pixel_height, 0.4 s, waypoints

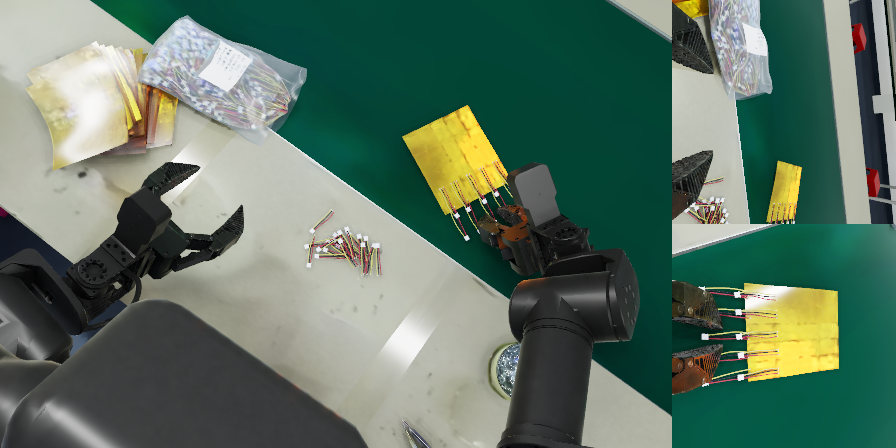R 243 1156 254, -21 87 45, 91 0 42, 17. L -156 1030 270, 53 55 65, 74 7 -67, 77. Camera 1164, 0 98 21, 100 0 0

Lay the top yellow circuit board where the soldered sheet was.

R511223069500500500507 L155193111511469528447
